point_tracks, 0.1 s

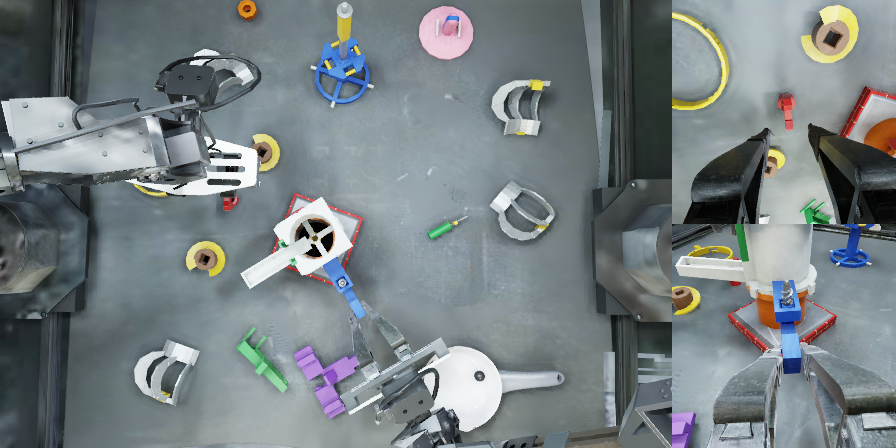R 33 121 642, -49 -82 30, 87 -50 3, 13. L -161 -54 630, 2 3 100, 100 3 -2, 27. Camera 721, 0 -6 -100
0: (406.5, 394.2, 0.606)
1: (349.5, 318.6, 0.642)
2: (370.2, 306.4, 0.643)
10: (185.6, 170.9, 0.511)
11: (233.6, 184.5, 0.630)
12: (198.9, 183.5, 0.631)

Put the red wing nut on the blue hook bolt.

0: (409.0, 399.7, 0.596)
1: (353.3, 321.2, 0.630)
2: (366.1, 313.4, 0.631)
10: (190.4, 178.8, 0.516)
11: (234.4, 192.6, 0.636)
12: (200.5, 192.4, 0.636)
